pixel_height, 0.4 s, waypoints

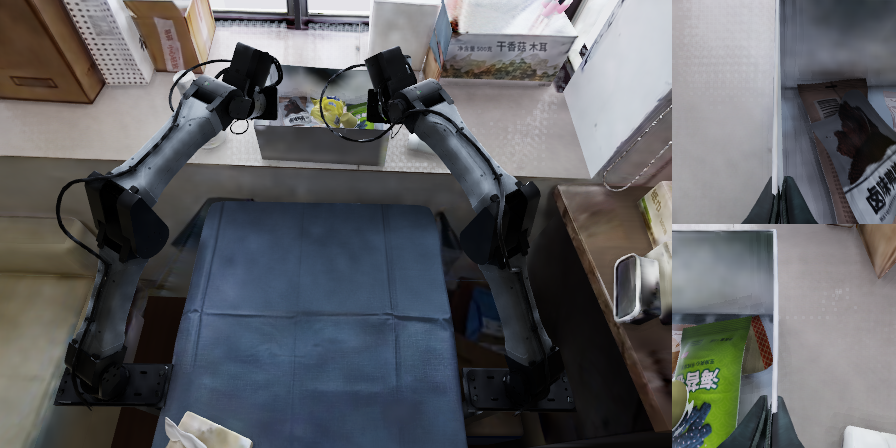R 129 631 703, 5 65 76, 100 -1 -5, 3. L -157 633 711, 4 65 76, 100 1 -6, 4. Camera 739, 1 85 53, 100 -2 0

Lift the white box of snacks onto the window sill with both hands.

R387106106499498500529 L260102105499500499529
